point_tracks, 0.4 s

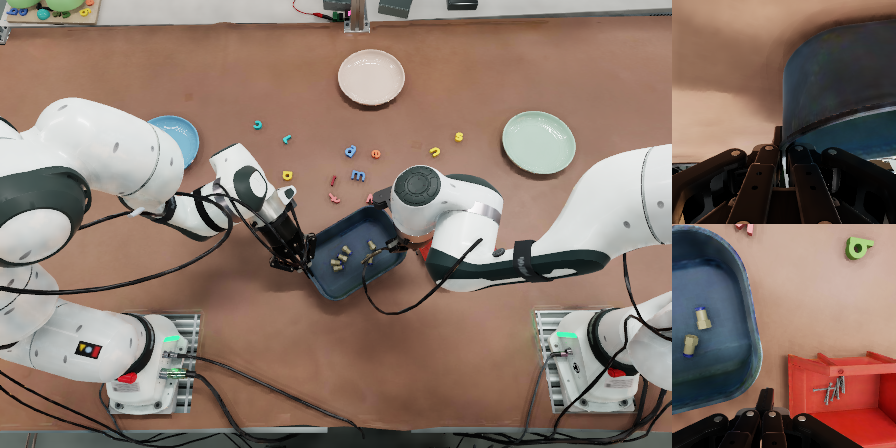R 182 51 950, 16 30 94, 93 -37 -4, 2. L -67 119 993, 47 77 42, 85 -53 1, 5. Camera 1034, -2 -33 -94
0: (414.8, 231.0, 0.837)
1: (409.6, 247.4, 0.950)
2: (418.2, 244.0, 0.949)
10: (282.6, 235.2, 0.942)
11: (312.9, 269.8, 0.993)
12: (304.2, 275.3, 0.993)

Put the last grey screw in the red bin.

0: (450.0, 233.1, 0.834)
1: (442.6, 247.4, 0.948)
2: (450.8, 244.1, 0.947)
10: (282.6, 235.2, 0.942)
11: (312.1, 270.4, 0.993)
12: (305.2, 274.7, 0.993)
